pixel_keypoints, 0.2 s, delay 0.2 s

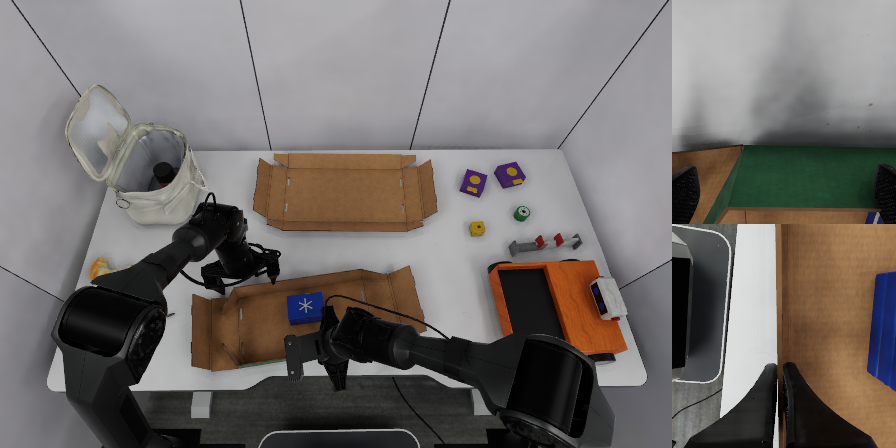R -24 248 784, -24 40 89, -15 -92 37, 3. L -185 123 849, 4 59 81, 98 -19 9, 98. Camera 856, 0 -49 -87

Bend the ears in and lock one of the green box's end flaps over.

R507691517496713514494700513 L371542519421587495367587534
